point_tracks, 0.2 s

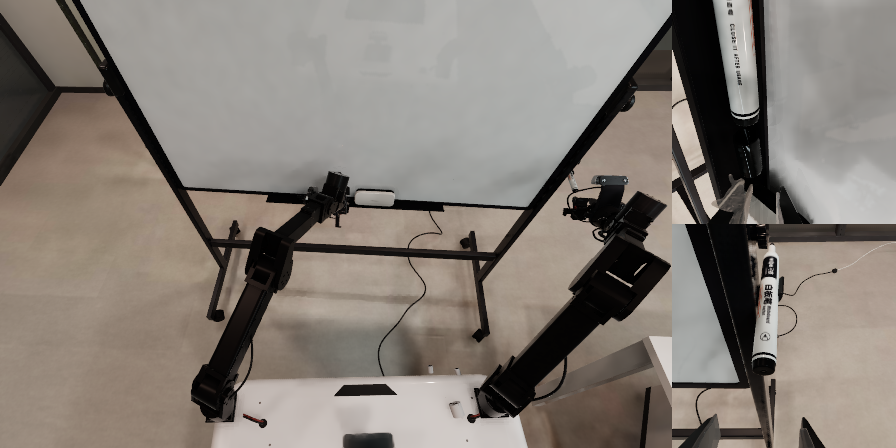R 679 -62 988, 8 -45 89, 100 5 -6, 41. L 26 -86 1189, 23 -16 96, 4 -98 -18, 18. Camera 919, -2 -57 -82
0: (609.7, 220.6, 0.881)
1: (572.0, 200.9, 0.990)
2: (595.2, 202.0, 0.986)
10: (335.6, 201.6, 1.074)
11: (344.2, 192.0, 1.186)
12: (343.6, 203.6, 1.192)

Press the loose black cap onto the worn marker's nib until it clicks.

0: (604.9, 214.7, 0.900)
1: (568.6, 196.0, 1.009)
2: (591.0, 197.0, 1.005)
10: (336.6, 203.3, 1.088)
11: (345.1, 193.8, 1.200)
12: (344.5, 205.2, 1.207)
